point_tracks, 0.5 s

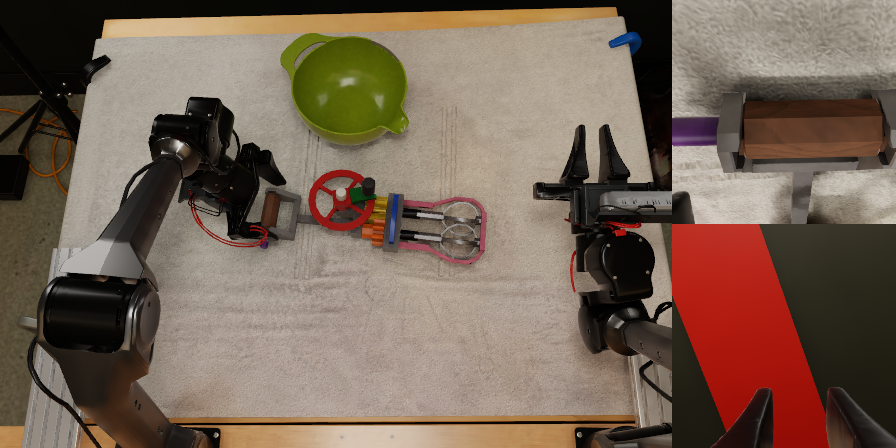R 322 -111 820, 1 -99 11, 100 0 -7, 22. L -96 -24 1002, 53 35 77, 10 -93 36, 87. Camera 968, -7 -37 -93
0: (595.5, 230.7, 0.807)
1: (575.0, 135.7, 0.821)
2: (609.5, 135.4, 0.818)
10: (221.4, 176.4, 0.909)
11: (277.8, 177.0, 1.021)
12: (268.7, 241.0, 0.983)

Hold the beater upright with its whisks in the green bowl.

0: (595.4, 230.7, 0.807)
1: (575.5, 135.7, 0.821)
2: (609.1, 135.4, 0.818)
10: (230.4, 176.8, 0.925)
11: (285.6, 177.3, 1.037)
12: (274.3, 242.3, 0.998)
